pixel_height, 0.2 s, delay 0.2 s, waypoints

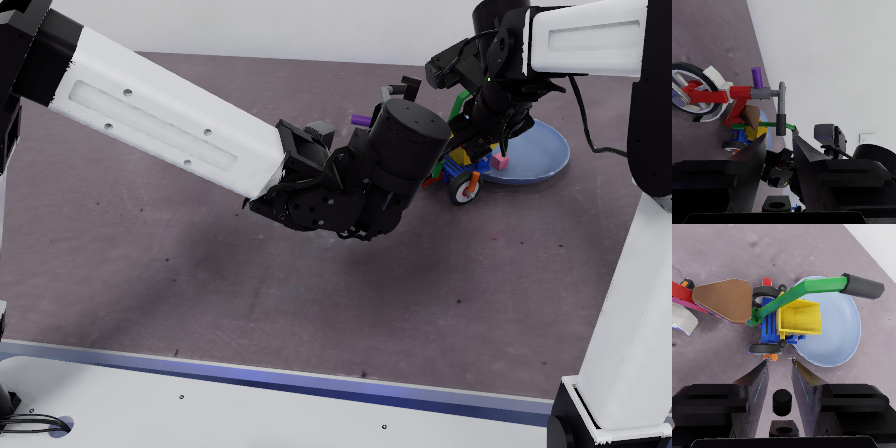R 190 429 646, 3 83 56, 85 -31 42, 21. L 71 362 569, 22 20 95, 25 -96 14, 26. Camera 550, -1 66 75, 100 1 0

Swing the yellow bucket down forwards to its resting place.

done
